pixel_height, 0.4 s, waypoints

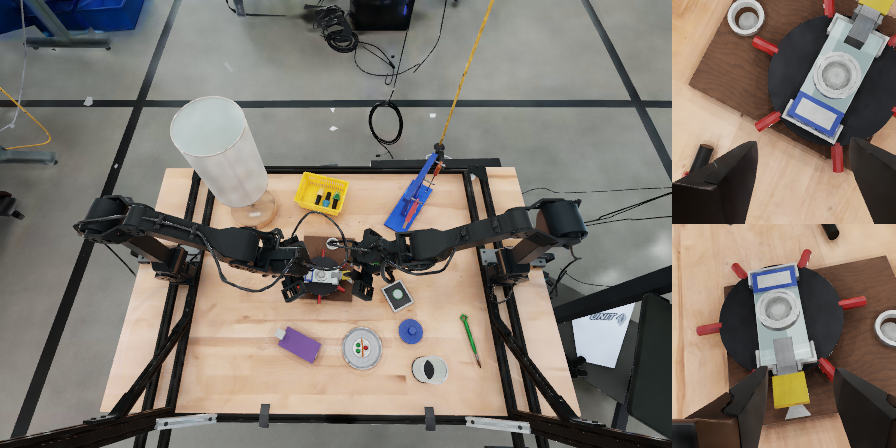R 29 827 247, -65 76 7, 22 9 97, 33. L -111 815 247, 34 92 20, 41 5 -91, 47. Camera 932, -1 91 41, 100 1 0

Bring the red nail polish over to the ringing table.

R346262112488518505501 L281258096496520506501
